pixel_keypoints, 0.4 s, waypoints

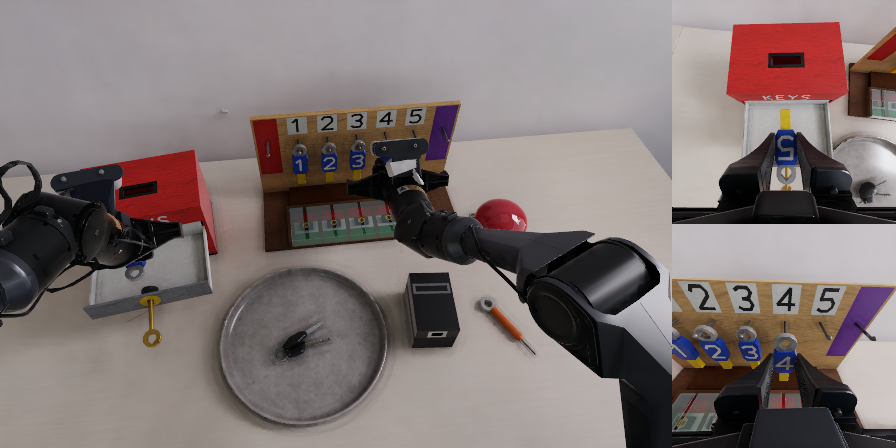R 94 -105 817, -11 -51 85, 99 -9 7, 27. L -290 34 660, -13 15 98, 97 -21 16, 27. Camera 698, 0 -61 -79

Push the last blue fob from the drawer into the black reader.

R570453503549408504559406501 L267519500305533497291538504
